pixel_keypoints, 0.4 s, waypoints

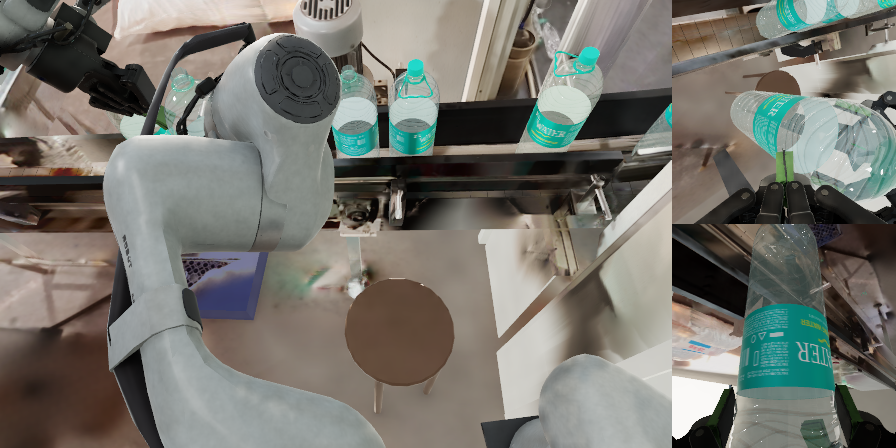R -170 -119 633, -42 -3 91, -66 69 -28, 86. L -244 -153 621, 62 35 70, 76 -4 -65, 0. Camera 860, -8 -49 -87

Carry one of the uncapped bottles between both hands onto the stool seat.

R443426565423413536395461547 L343381596414435584404441585
